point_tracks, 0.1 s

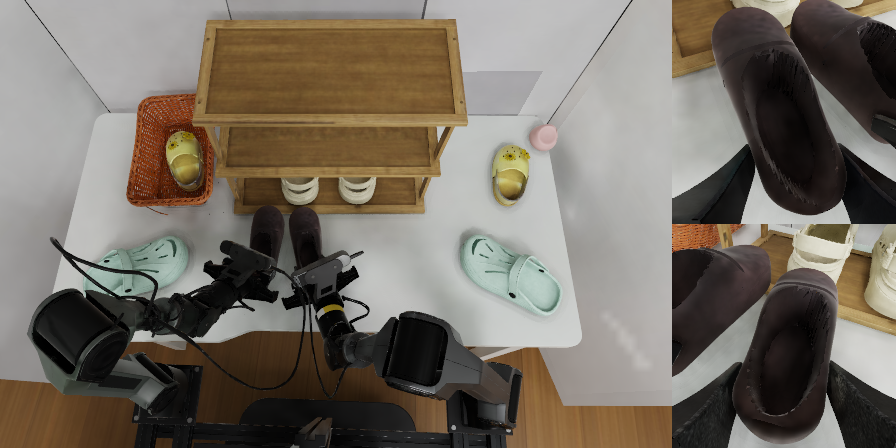R -55 90 987, -33 -56 76, 91 -40 9, 57. L -167 95 981, 36 -25 90, 90 36 -25, 58. Camera 1021, -1 -37 -93
0: (328.1, 304.2, 0.896)
1: (294.4, 272.8, 0.984)
2: (327.0, 258.3, 0.991)
10: (226.7, 289.3, 0.873)
11: (274.2, 275.1, 0.971)
12: (243.3, 261.1, 0.990)

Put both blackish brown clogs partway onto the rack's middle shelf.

0: (326.3, 302.0, 0.854)
1: (303.4, 262.9, 0.944)
2: (321.0, 257.0, 0.947)
10: (217.0, 281.8, 0.832)
11: (259.6, 265.5, 0.936)
12: (243.8, 258.4, 0.946)
